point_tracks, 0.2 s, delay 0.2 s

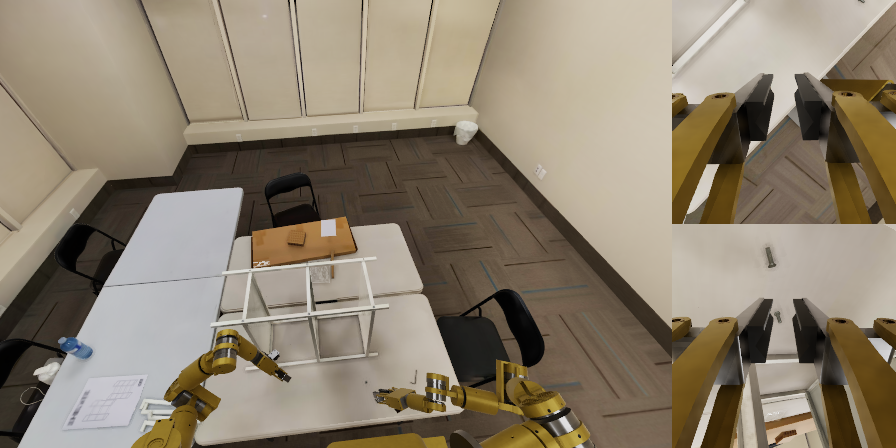R 187 741 1222, -37 40 84, -89 12 -45, 17. L -199 590 1084, 34 67 66, 76 22 -61, 17. Camera 1480, -2 -71 -71
0: (393.6, 396.8, 1.121)
1: (382.1, 391.7, 1.230)
2: (375.2, 395.1, 1.213)
10: (269.4, 365.7, 1.005)
11: (287.9, 378.8, 1.073)
12: (281.6, 373.5, 1.096)

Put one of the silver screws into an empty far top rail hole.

0: (384.3, 401.4, 1.145)
1: (377.0, 394.2, 1.259)
2: (370.6, 399.8, 1.244)
10: (268.6, 365.2, 1.006)
11: (287.2, 378.4, 1.073)
12: (281.0, 373.0, 1.096)
